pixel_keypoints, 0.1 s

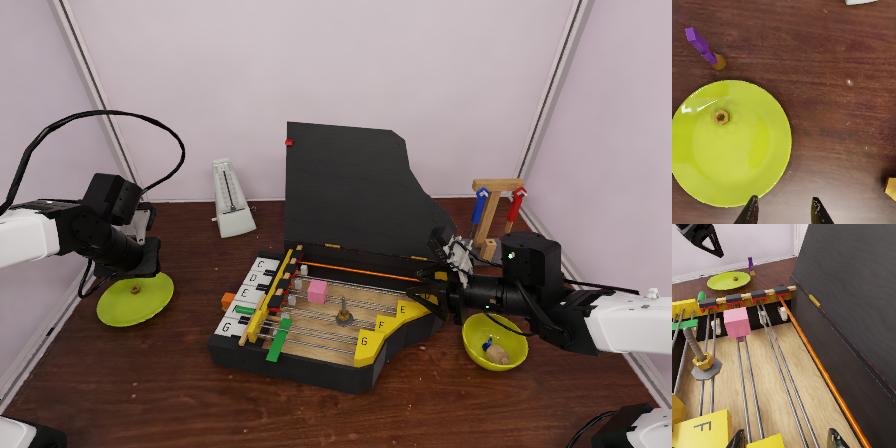R 143 107 629, -83 -3 55, 49 -52 70, 45. L -369 87 700, -6 36 93, 99 -7 9, 31. Camera 630, -1 -78 -62

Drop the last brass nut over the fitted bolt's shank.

R652599498573602489586563494 L276547534318571530288577523
